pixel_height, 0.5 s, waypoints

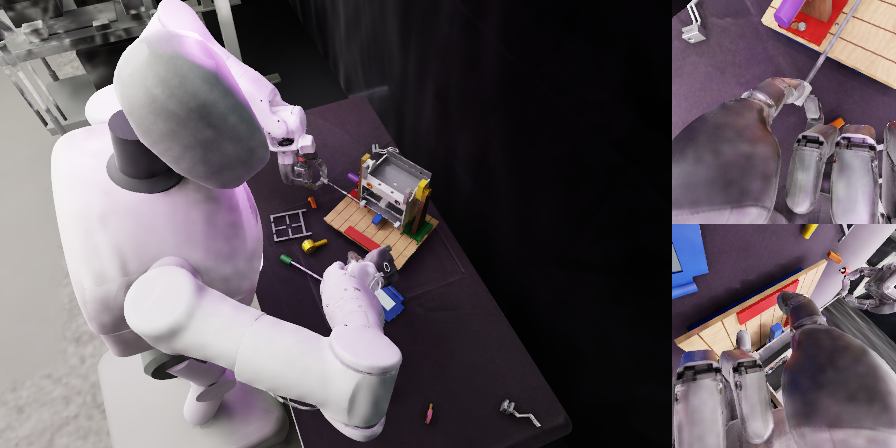R 64 977 564, -23 82 52, -97 -18 -14, 46, tips -55 -66 198, -53 -124 199, -27 -77 96, -7 -80 91, 11 -88 81. L -47 977 822, 84 54 -12, -51 67 -54, 6, tips -43 88 188, -44 103 189, -27 77 97, -6 80 92, 12 87 83. Camera 1063, -1 83 56, 100 1 0

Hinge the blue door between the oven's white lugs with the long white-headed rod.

R370275073449466463489t503495499i503506499m500500500r500500500 L323180085500500500494i500501500l500500500
